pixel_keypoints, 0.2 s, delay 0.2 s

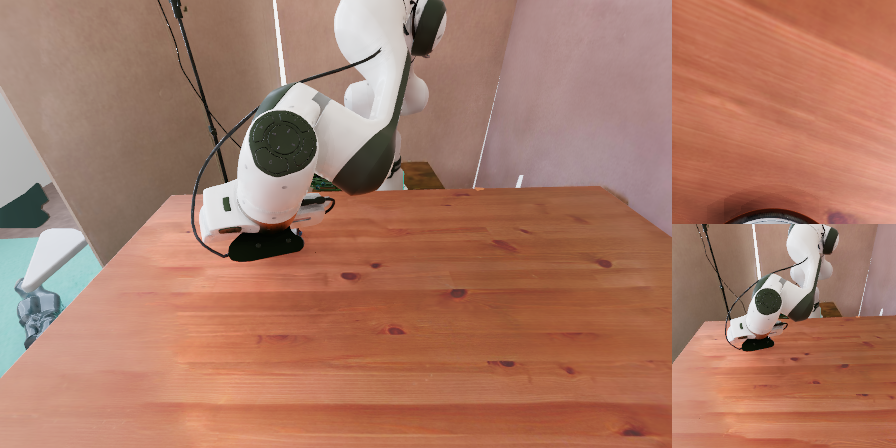R -153 34 623, -30 34 89, -92 16 -37, 9. Camera 413, -4 -83 -55

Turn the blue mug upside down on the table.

R429492496428522494418525499
